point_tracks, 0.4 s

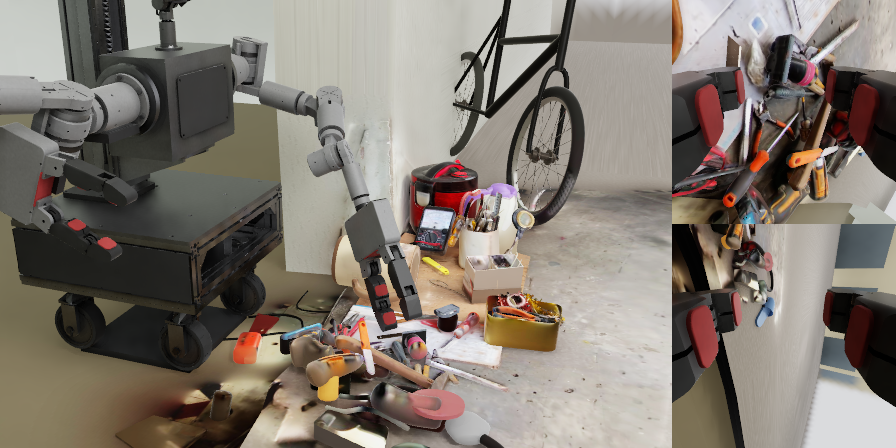R -423 2 1433, 88 44 -15, 35 -84 -42, 106. L 156 231 1797, 29 93 -22, 34 -32 -88, 106. Camera 904, 0 -94 -34
0: (66.6, 198.3, 1.451)
1: (110.8, 252.0, 1.459)
2: (125.2, 197.6, 1.406)
10: (384.9, 272.4, 1.824)
11: (411.2, 313.4, 1.742)
12: (389.7, 324.1, 1.853)

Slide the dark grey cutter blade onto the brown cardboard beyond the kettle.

10: (384.2, 279.0, 1.820)
11: (410.2, 320.0, 1.736)
12: (389.0, 331.0, 1.847)
